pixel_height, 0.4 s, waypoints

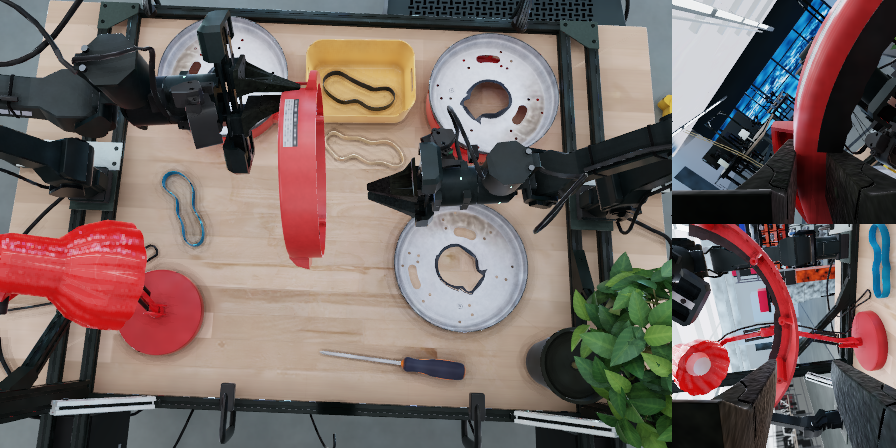R 67 786 223, -100 9 -4, 9 99 -10, 30. L -47 606 294, 100 -8 3, 8 77 -63, 11. Camera 1012, 1 98 22, 100 -1 0

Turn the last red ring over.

R376192227500500500501 L291090403493500498489
